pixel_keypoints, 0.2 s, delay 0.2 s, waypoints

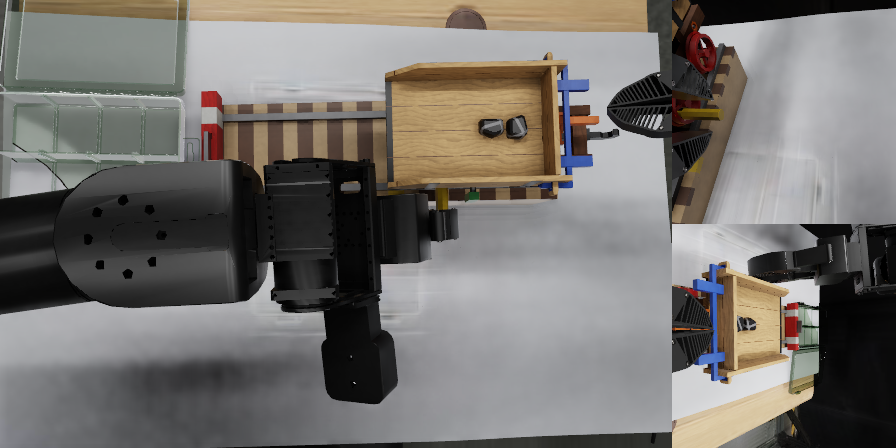R 258 -103 528, -91 4 42, -2 -100 7, 0. L 92 0 587, 48 -4 88, -88 4 48, 27. Camera 699, 9 -7 -99

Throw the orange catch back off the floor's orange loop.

R901302500787345500786312499 L544507508568503508617499504
